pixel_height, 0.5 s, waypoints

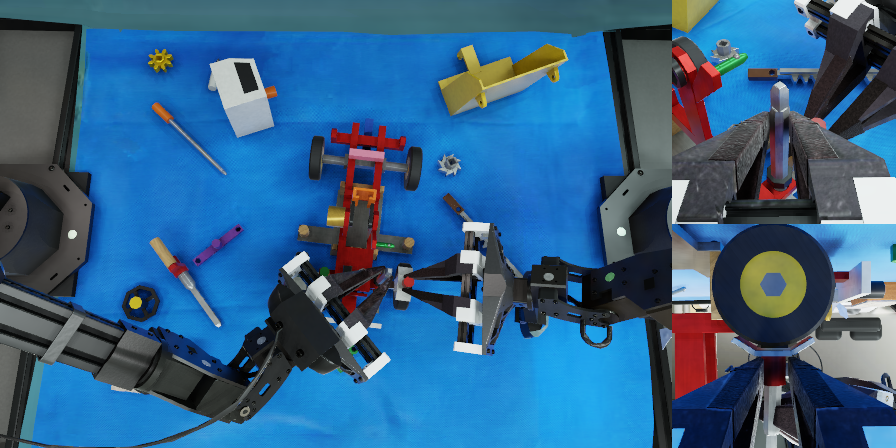R 105 579 59, -87 48 12, -14 0 -99, 12. L 60 539 62, 77 20 60, 62 -5 -78, 10. Camera 657, 1 97 23, 100 -1 0

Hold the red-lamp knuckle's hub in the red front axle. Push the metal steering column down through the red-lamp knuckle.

R414283078500500500488 L381278122500500501490
